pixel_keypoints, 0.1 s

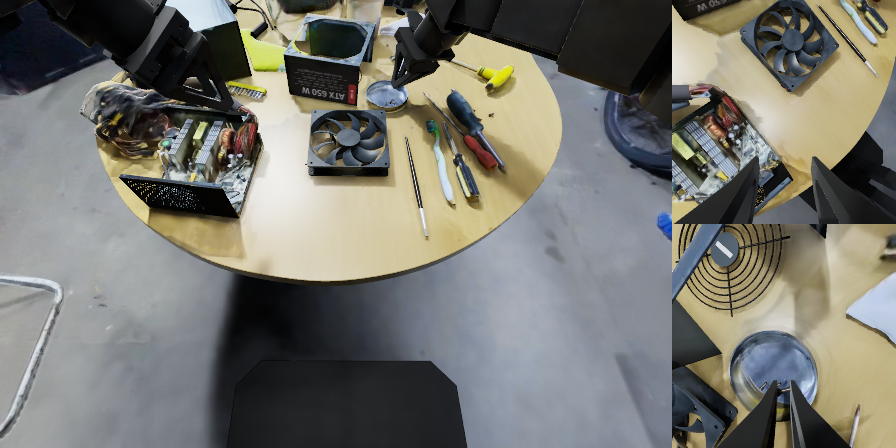R 122 -279 583, -37 31 88, 83 -30 46, 10. L -143 -150 350, 46 29 84, 69 48 -54, 39. Base. Camera 407, 0 -50 -87

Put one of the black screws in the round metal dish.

R598211512554292513561290505 L265170500392320497367300503
